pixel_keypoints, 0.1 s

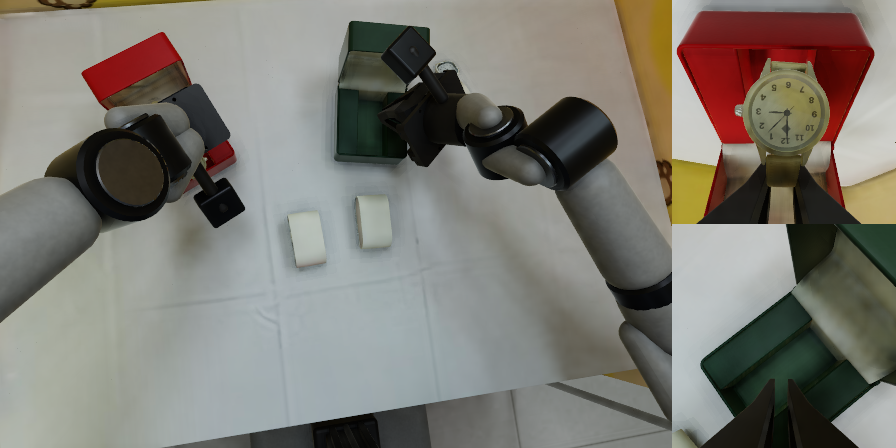R 69 -144 583, -58 -23 78, 62 -74 25, 8. L -201 -113 537, -36 -22 90, -81 55 -19, 13. Camera 627, 13 -14 -98

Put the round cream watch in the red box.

R623341488542346487557321488 L343369513330373512350356510
